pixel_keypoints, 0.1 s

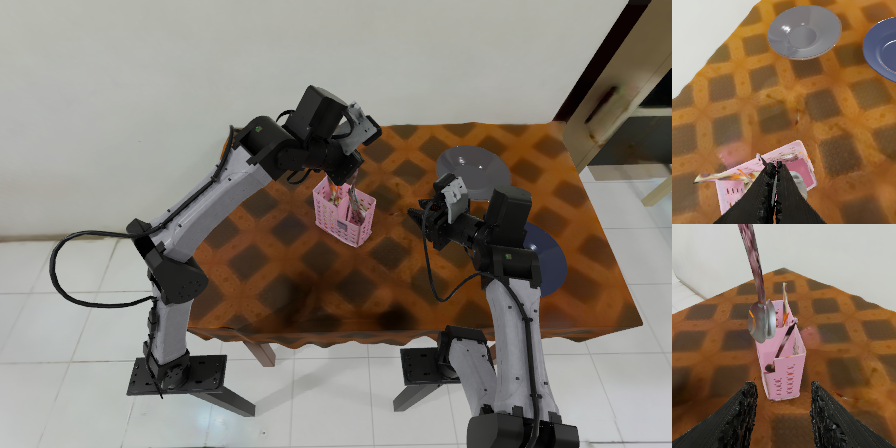R 171 -31 727, -64 -38 67, 73 -56 39, 33. L 42 -133 724, 56 -6 83, 56 76 -32, 4. Camera 870, 0 -55 -83

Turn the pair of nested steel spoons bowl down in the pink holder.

R633508496573485493591461496 L487388490525397490519389486
